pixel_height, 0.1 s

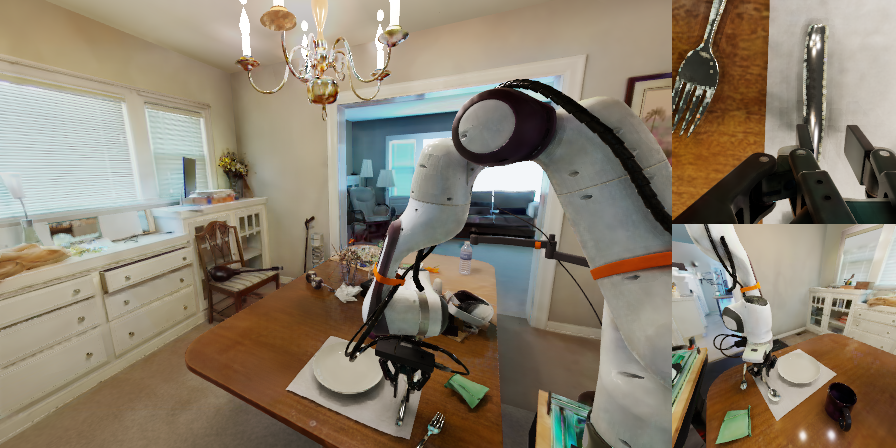R 170 595 613, -6 99 -9, -90 -2 43, 28. Camera 627, 0 21 98, 100 1 0

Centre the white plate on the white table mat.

R399387060496494500499
